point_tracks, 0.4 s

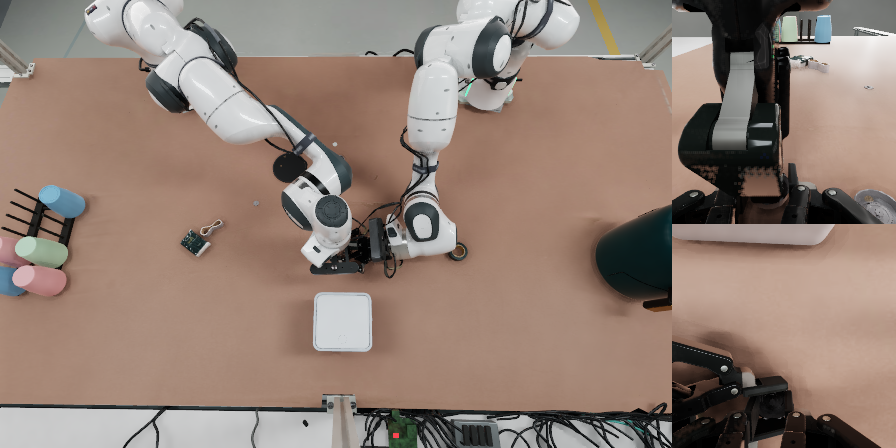R -5 90 1069, 0 34 94, -100 4 -1, 26. L -6 92 1078, -93 16 32, -5 -94 33, 35. Camera 1061, -1 -33 -94
0: (334.1, 242.5, 0.956)
1: (342.0, 253.6, 1.070)
2: (326.8, 254.2, 1.069)
10: (372.2, 248.8, 1.040)
11: (333.6, 245.5, 1.088)
12: (334.4, 263.1, 1.069)

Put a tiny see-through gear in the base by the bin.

0: (331.0, 241.6, 0.949)
1: (338.9, 252.8, 1.063)
2: (324.4, 253.5, 1.062)
10: (372.2, 248.8, 1.040)
11: (333.8, 251.0, 1.082)
12: (334.1, 257.4, 1.075)
